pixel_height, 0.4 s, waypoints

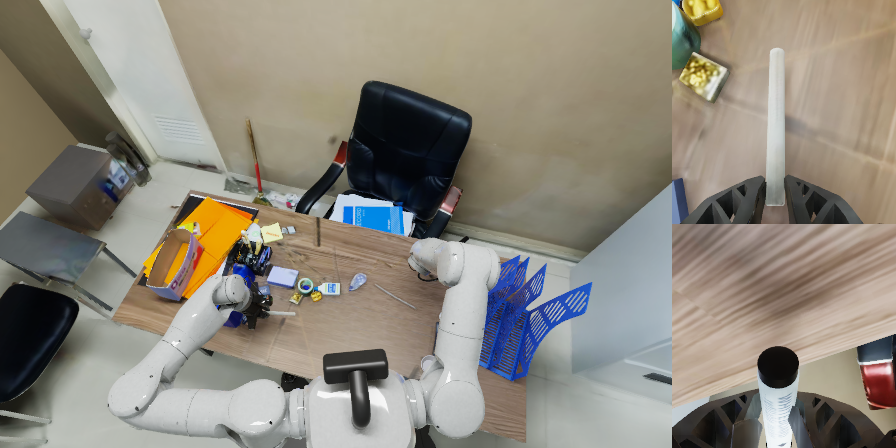R 386 1201 637, 49 76 42, -63 -2 78, 17. L -258 1195 419, 30 95 8, 3 7 -100, 9. Camera 1284, -2 84 54, 100 2 0

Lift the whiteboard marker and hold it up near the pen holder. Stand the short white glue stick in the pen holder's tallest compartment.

R426250116518449499483 L259290142509523543491
